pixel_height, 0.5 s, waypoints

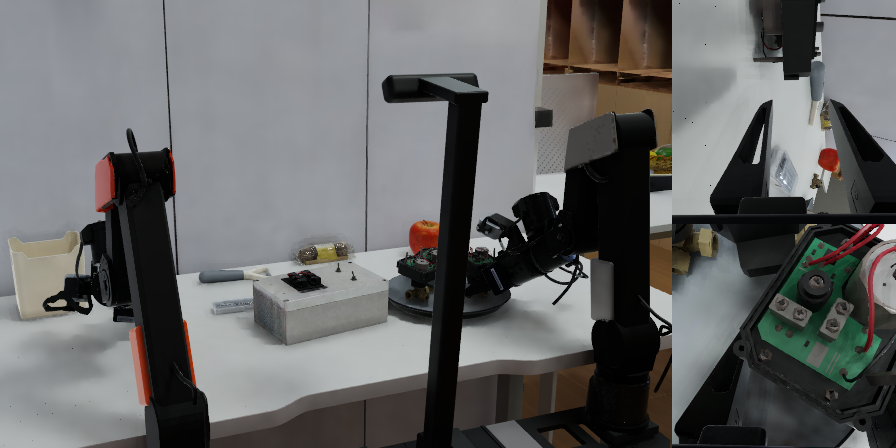R 252 504 1416, -60 56 58, 65 -8 75, 57. L -321 479 1321, 3 38 93, 4 -93 37, 36. Camera 528, 0 26 96, 100 0 0

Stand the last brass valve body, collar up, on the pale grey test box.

R500266073500501497499 L145292049500500500501
